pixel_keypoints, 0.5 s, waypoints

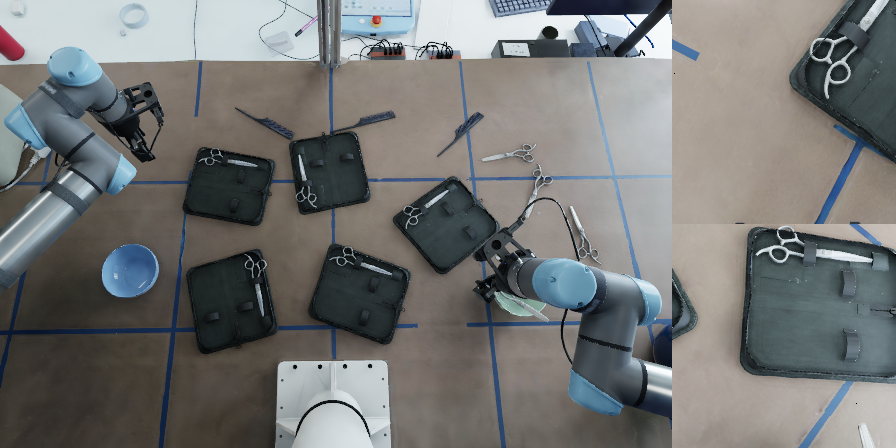R 357 113 925, 0 7 100, 76 -65 4, 72. L -486 -198 1030, -1 29 96, 46 85 -26, 72. Camera 1041, 1 -29 -96

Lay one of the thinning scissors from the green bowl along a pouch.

R757585507715619492735578509 L289348499318409499305362500
